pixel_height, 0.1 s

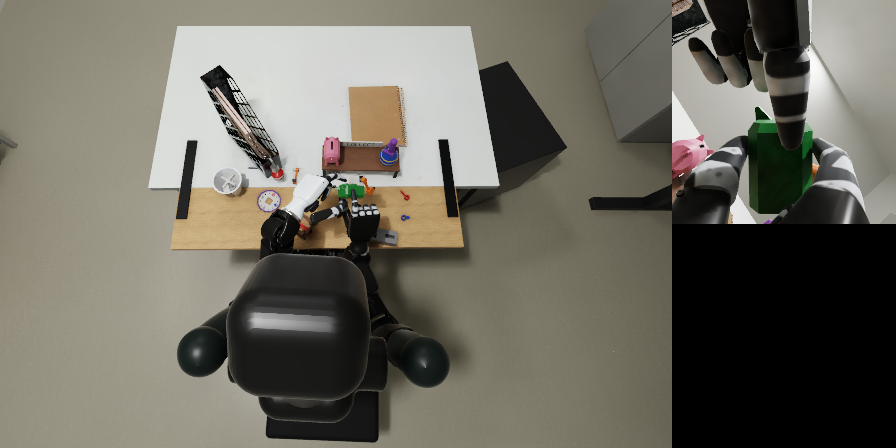R 45 878 396, -26 -40 88, 53 -82 -22, 46, tips 9 38 211, 15 96 203, -3 55 138, -25 64 135, -47 75 136. L 34 870 395, 96 26 13, -4 -33 94, 51, tips 6 39 185, 15 141 186, 25 88 133, 47 96 126, 69 107 120. Camera 1120, 1 95 32, 100 -1 0

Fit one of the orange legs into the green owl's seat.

R348192242501500500454t500500500 L334188273503497502507t500500500i500499500
